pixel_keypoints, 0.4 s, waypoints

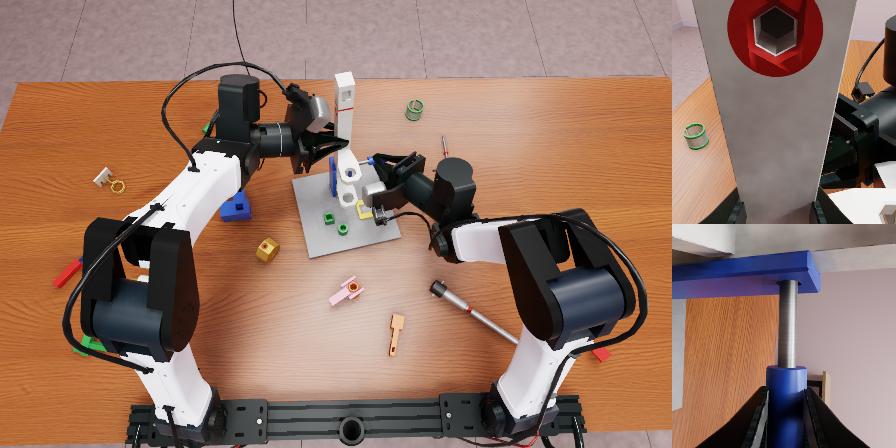R 86 -125 786, -65 -58 49, -6 -61 -79, 17. L 7 -152 688, 94 -12 33, 24 90 -36, 24. Camera 795, 1 -37 -93

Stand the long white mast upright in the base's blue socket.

R578458497529421484529410500 L437376500505379506503364494
